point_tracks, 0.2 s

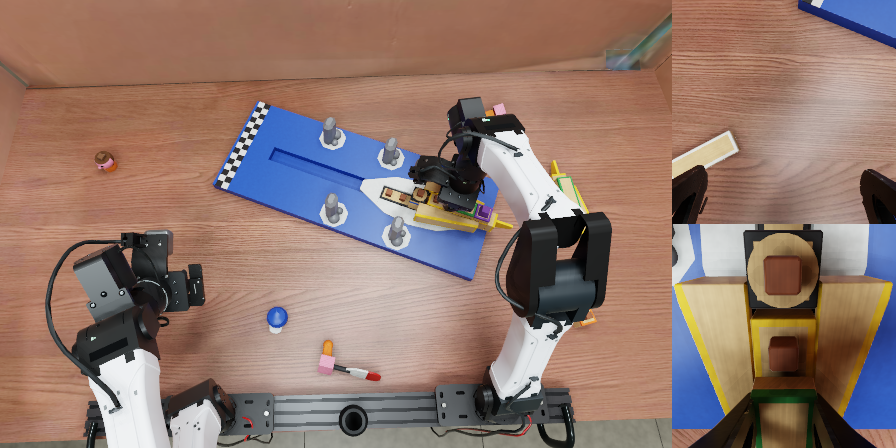R 236 -46 896, 1 36 93, 36 -87 33, 31. L -283 86 763, -3 -24 97, 100 -5 2, 89. Camera 909, 0 -36 -93
0: (467.8, 173.9, 0.784)
1: (448.6, 212.0, 0.888)
2: (455.4, 190.7, 0.904)
10: (146.0, 302.1, 0.646)
11: (204.3, 272.1, 0.764)
12: (141.2, 275.2, 0.761)

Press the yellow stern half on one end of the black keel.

0: (466.4, 173.1, 0.782)
1: (448.1, 208.2, 0.888)
2: (453.4, 192.3, 0.901)
10: (146.0, 302.1, 0.646)
11: (204.6, 272.1, 0.764)
12: (141.1, 275.1, 0.761)
